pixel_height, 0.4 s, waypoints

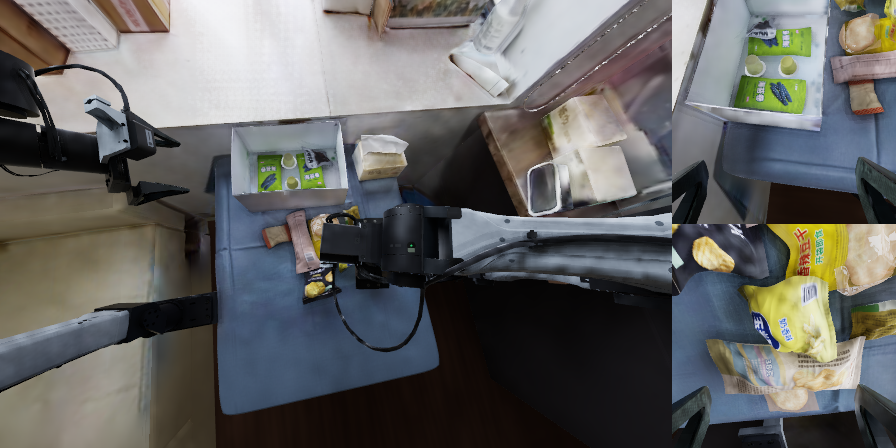R 96 445 23, 1 100 0, -1 0 100, 96. L -295 357 188, 60 76 25, 26 10 -96, 97. Camera 569, 6 98 21, 100 -6 0

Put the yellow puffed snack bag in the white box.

R359251113499476500501 L175166212500500500501
